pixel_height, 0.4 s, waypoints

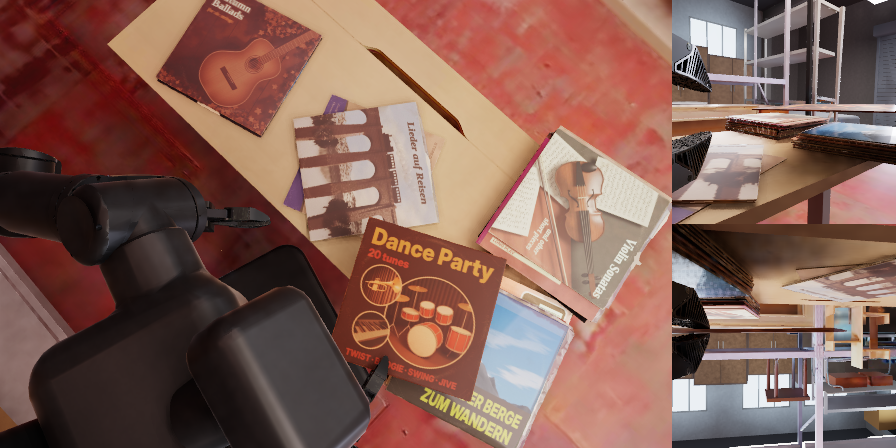R 104 1099 -118, 52 2 85, 0 -100 3, 4. L -151 1094 186, 100 7 -2, -7 100 -3, 38. Camera 1232, 0 99 16, 100 0 0

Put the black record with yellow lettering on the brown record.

R369319141503487499496 L298238139503515492501
